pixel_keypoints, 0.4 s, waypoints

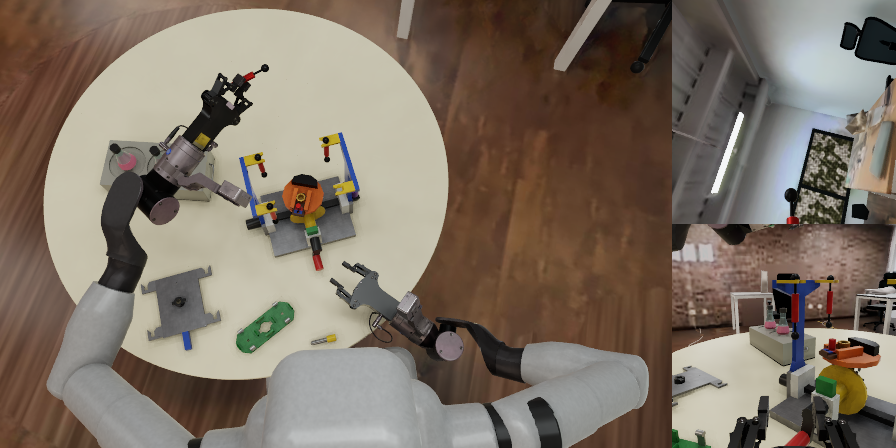R 14 108 1074, -82 -57 9, 57 -78 27, 37. L -168 -246 903, 62 -78 0, 34 27 90, 11. Camera 1176, -2 -33 -94

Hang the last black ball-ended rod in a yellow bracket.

R554626500498595499515558501 L319377440379332491380324501
